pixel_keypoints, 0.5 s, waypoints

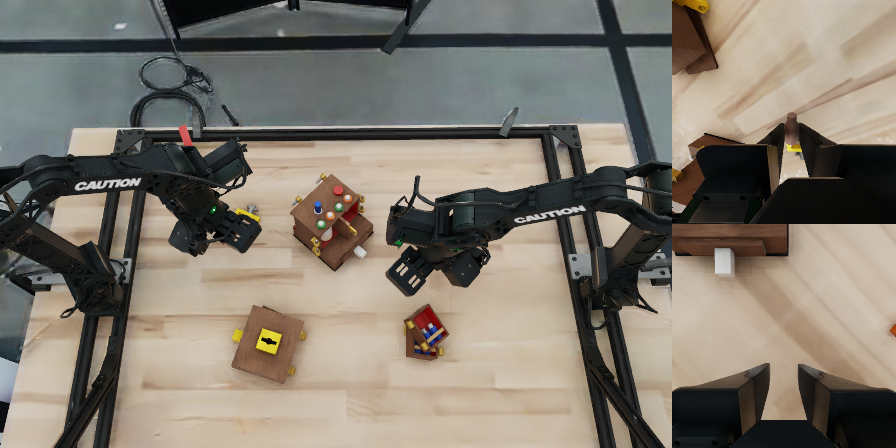R 152 59 1029, -19 25 95, 68 -67 31, 22. L -206 19 1054, 19 46 87, -82 -41 40, 16. Camera 1022, -1 -42 -91

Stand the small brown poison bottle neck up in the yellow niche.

R605526500573561499589535501 L399428543421508494430505502
